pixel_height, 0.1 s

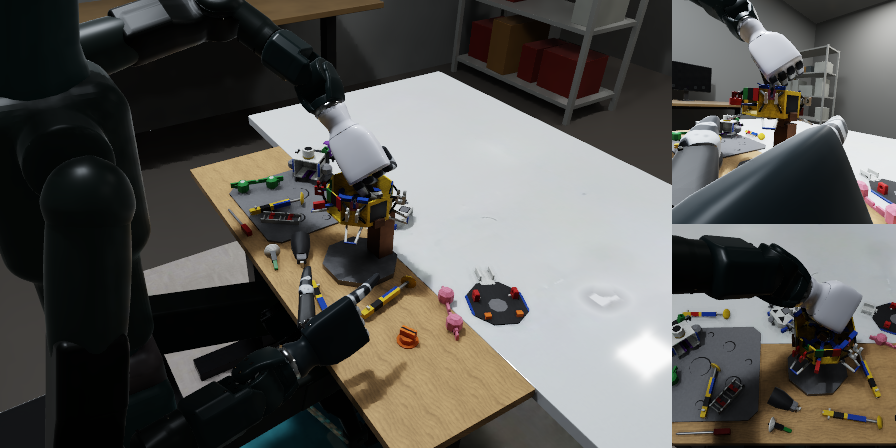R 15 598 687, 24 -29 93, 96 -8 -27, 96, tips -20 13 210, -14 127 207, -28 67 143, -46 80 131, -69 90 130. L 68 580 897, 35 93 10, 27 0 -96, 9, tips 9 79 216, 3 110 212, 16 74 153, 34 84 140, 58 94 142. Camera 747, 0 58 81, 100 1 0

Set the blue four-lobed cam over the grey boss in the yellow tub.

R348275149500500500500 L373199161500500500491
